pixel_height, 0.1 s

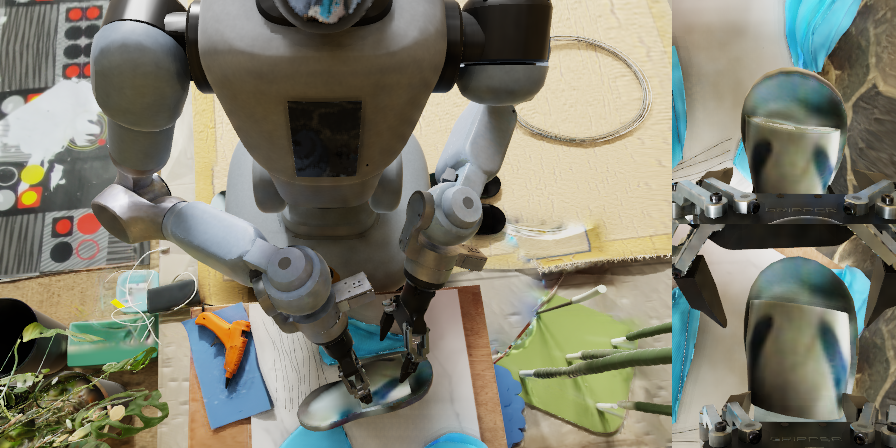R 56 899 -10, 35 80 -49, 26 -58 -77, 76. L 103 875 28, -25 66 -71, 23 -67 -71, 103. Camera 1441, 1 95 31, 100 -1 0

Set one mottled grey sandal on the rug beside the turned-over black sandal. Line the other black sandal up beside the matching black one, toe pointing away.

R364384542500500500460 L385374546500500500501
